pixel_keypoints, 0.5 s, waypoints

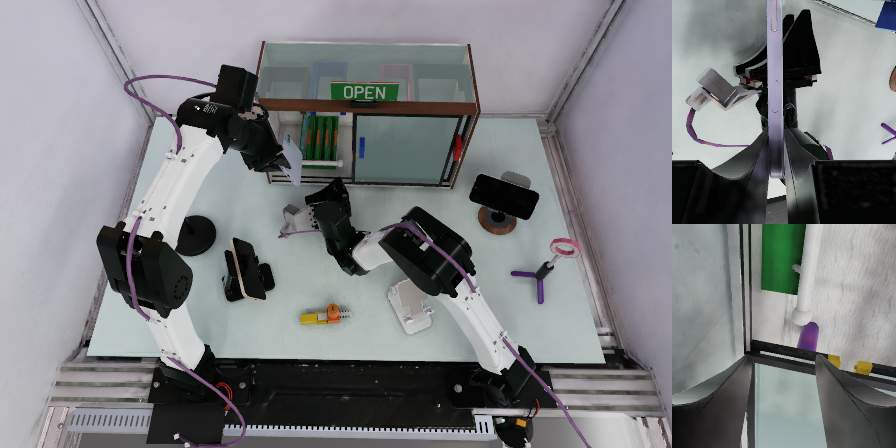R 4 -91 1102, -20 -71 68, -10 -68 -73, 44. L -108 -123 903, 35 3 94, 85 -44 -31, 10. Camera 955, -2 -51 -86

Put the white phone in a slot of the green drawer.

R511481516505443513504413506 L456411566469403567460403558
